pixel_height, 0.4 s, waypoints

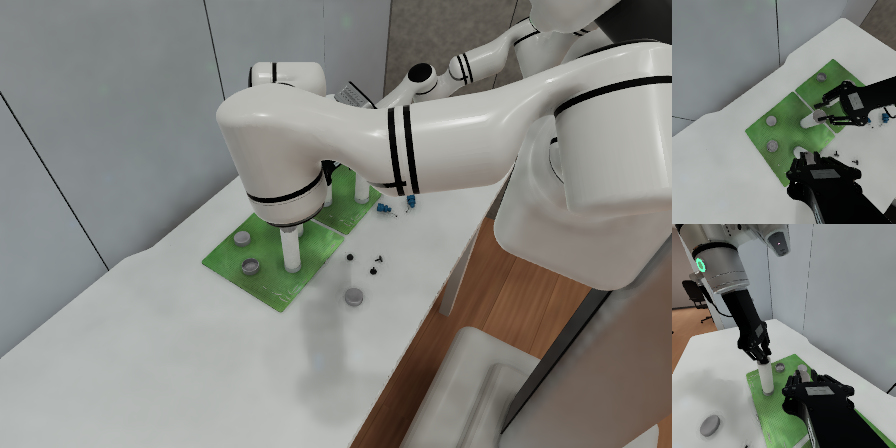R -84 611 676, -79 46 -41, -46 0 89, 25. L -92 601 578, -8 97 24, 95 0 32, 22. Camera 747, 0 73 68, 100 0 0

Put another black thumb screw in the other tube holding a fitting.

R313179152501508491499 L291218149500501500499
